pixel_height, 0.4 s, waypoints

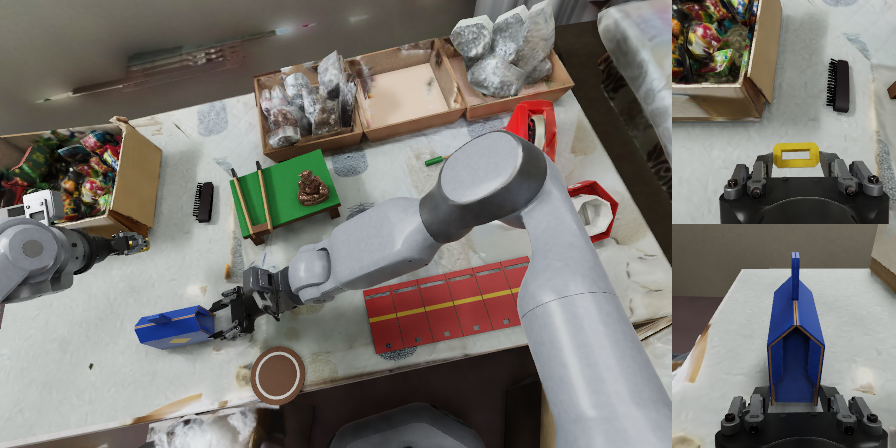R -377 824 185, -85 50 -15, -17 0 98, 51. L -500 701 316, -8 90 42, 98 0 20, 49. Camera 851, -13 89 43, 99 14 0

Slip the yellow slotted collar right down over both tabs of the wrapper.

R211325027500500500493 L133272185501501500458
